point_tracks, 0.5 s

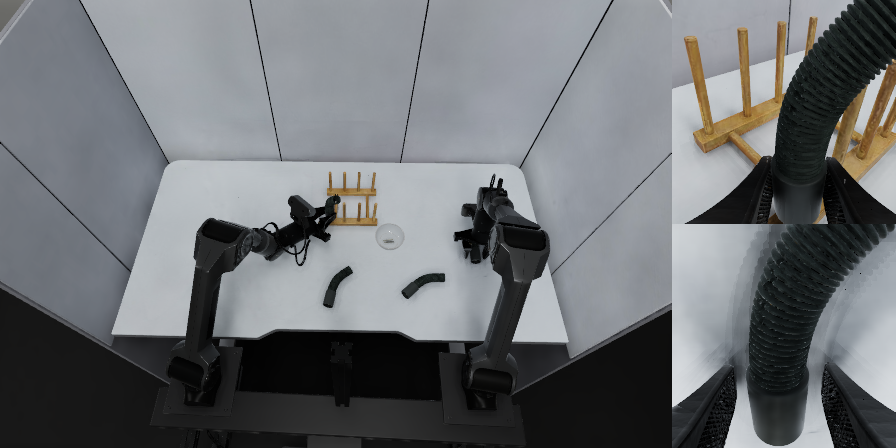R 396 84 1174, 1 69 72, 100 3 -4, 46. L -21 -31 1202, 71 -43 56, 69 56 -45, 28. Camera 1059, -2 -53 -85
0: (485.9, 224.5, 1.088)
1: (463.5, 253.2, 1.176)
2: (487.0, 253.9, 1.173)
10: (297.2, 231.4, 1.135)
11: (334.3, 217.8, 1.191)
12: (323.0, 208.7, 1.213)

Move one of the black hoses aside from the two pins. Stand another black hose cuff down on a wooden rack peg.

0: (486.0, 224.1, 1.087)
1: (468.4, 252.9, 1.175)
2: (482.2, 253.3, 1.174)
10: (297.2, 231.4, 1.135)
11: (336.5, 219.6, 1.188)
12: (321.0, 207.1, 1.217)
